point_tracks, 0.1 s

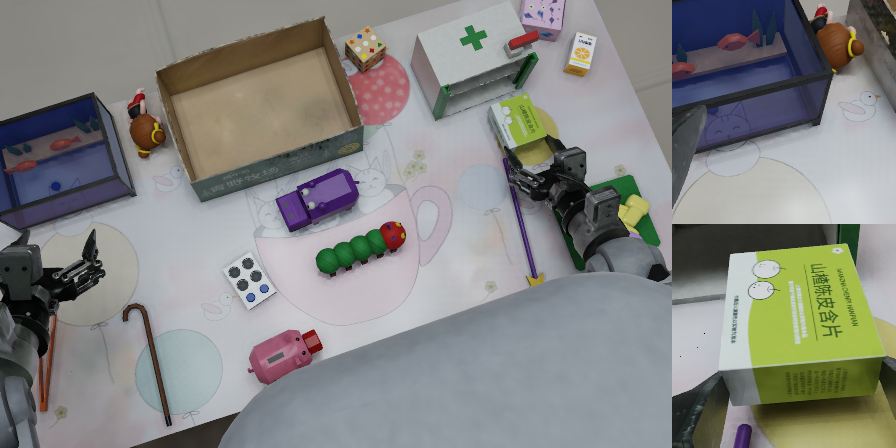R 316 -134 1242, -30 -68 67, 94 -34 8, 67. L -373 12 1012, -1 -66 75, 100 -2 -1, 88. Camera 1221, 0 -22 -97
0: (562.6, 190.1, 1.161)
1: (501.9, 152.4, 1.238)
2: (550.1, 134.8, 1.245)
10: (35.0, 297.6, 0.921)
11: (100.9, 232.0, 1.011)
12: (21.4, 233.7, 1.012)

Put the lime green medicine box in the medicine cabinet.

0: (555.9, 190.0, 1.164)
1: (506.5, 148.6, 1.243)
2: (531.8, 139.1, 1.247)
